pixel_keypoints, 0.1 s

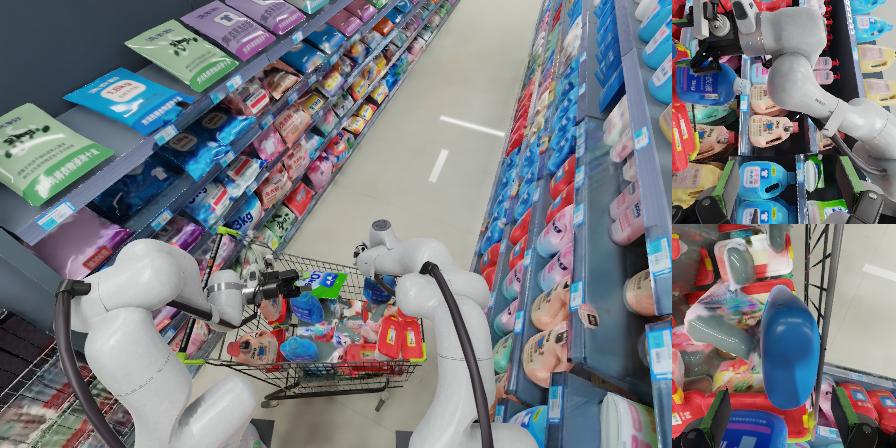R 193 226 1449, 9 65 76, 15 -76 63, 88. L -84 195 1139, 98 -15 14, 2 -63 -78, 87. Camera 2151, 2 -63 -78

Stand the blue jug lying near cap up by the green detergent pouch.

R544556511544594512546563510 L441594500475574504476595497
